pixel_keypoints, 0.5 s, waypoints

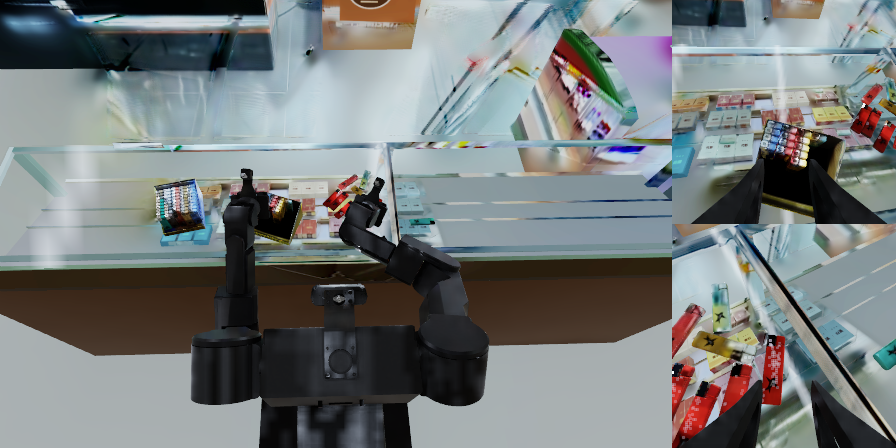R 125 -58 1309, 35 -22 91, 87 43 -23, 36. L -218 -77 1184, 12 -37 92, 99 4 -12, 33. Camera 1181, 1 -49 -87

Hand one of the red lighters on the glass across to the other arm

R523478515529466514542476515 L411481503434462503413460504
